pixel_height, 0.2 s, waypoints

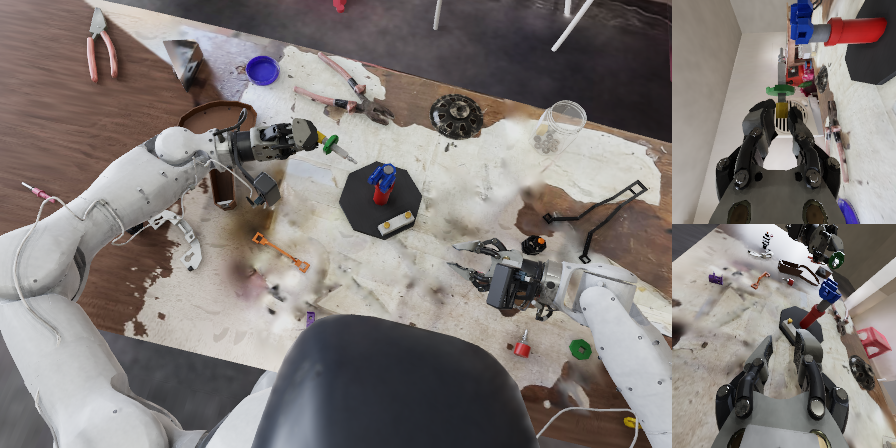R 219 735 189, -90 25 35, 23 -42 88, 30. L -45 686 406, 99 -1 13, 1 100 2, 16. Camera 868, 0 95 32, 100 0 0

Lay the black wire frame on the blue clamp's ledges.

R466252134505496489499 L310137153500499500484
